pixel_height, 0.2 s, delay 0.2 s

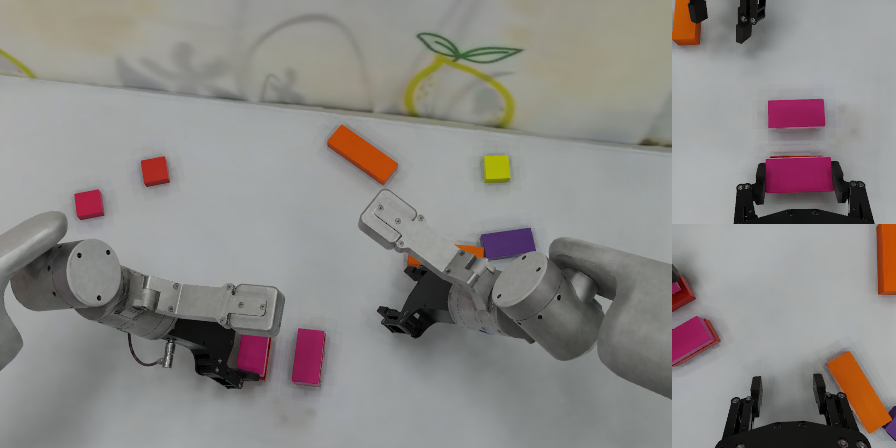R 76 964 261, -42 86 28, 56 0 83, 48. L -95 972 205, 57 82 -6, -11 0 -99, 59. Camera 1023, 0 94 33, 100 0 0

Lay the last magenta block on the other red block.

R433275060502479503501 L250346050500501500489
